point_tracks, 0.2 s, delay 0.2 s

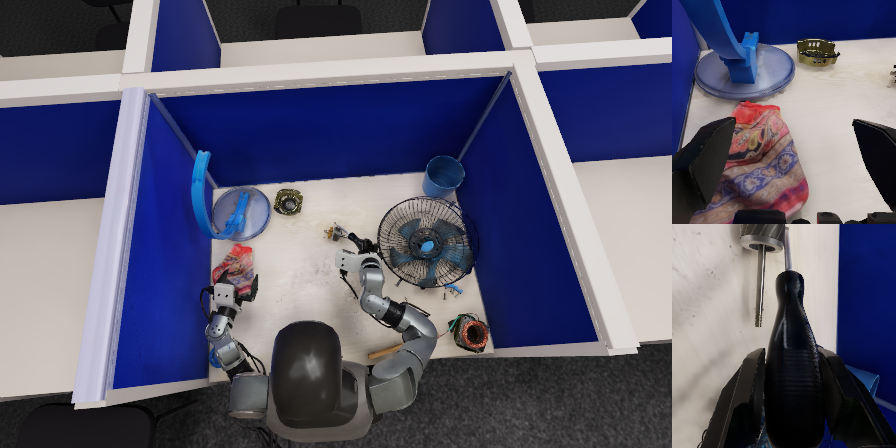R 86 64 1036, -3 -41 91, 12 -90 -41, 31. L -265 145 1020, 18 -78 60, 98 16 -10, 82. Camera 1101, 0 -35 -94
0: (370.9, 268.5, 0.927)
1: (364.6, 254.2, 1.046)
2: (367.4, 238.4, 1.026)
10: (226.0, 315.0, 0.948)
11: (259.0, 278.5, 1.015)
12: (224.4, 272.3, 1.025)

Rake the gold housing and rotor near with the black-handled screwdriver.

0: (371.9, 280.5, 0.922)
1: (364.0, 259.7, 1.035)
2: (365.1, 253.6, 1.026)
10: (226.0, 315.0, 0.948)
11: (259.1, 278.5, 1.015)
12: (224.5, 272.3, 1.025)
